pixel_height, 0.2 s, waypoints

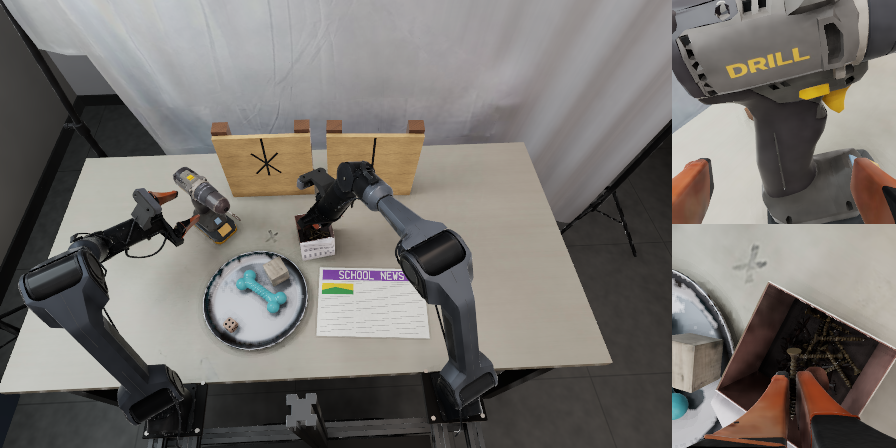R -51 824 517, -40 91 6, 73 28 63, 5. L -388 818 560, 59 35 73, 69 24 -68, 80. Camera 942, 0 85 53, 100 0 0

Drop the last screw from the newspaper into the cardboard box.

R315220125502499502495 L184207125500500500501
